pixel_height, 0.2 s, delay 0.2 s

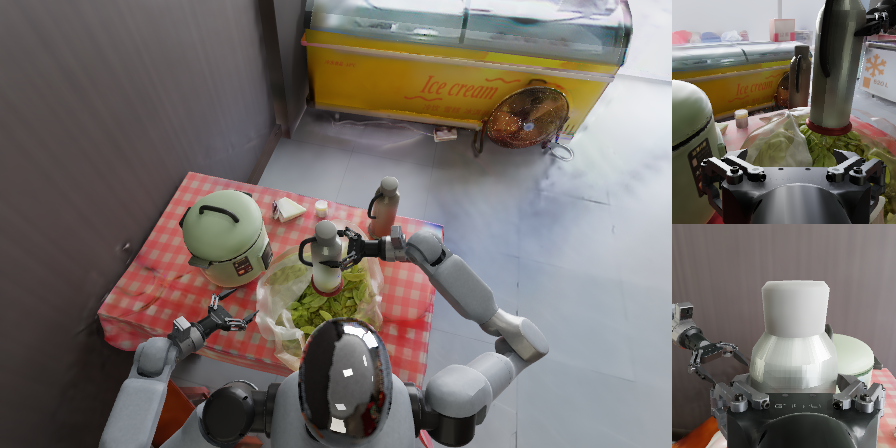R -41 995 583, -97 20 13, 13 1 99, 94. L -270 1113 473, 63 35 70, 74 0 -67, 102. Camera 1384, 0 83 56, 100 0 0

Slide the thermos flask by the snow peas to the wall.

R301252402502466503459 L256290287510524489500
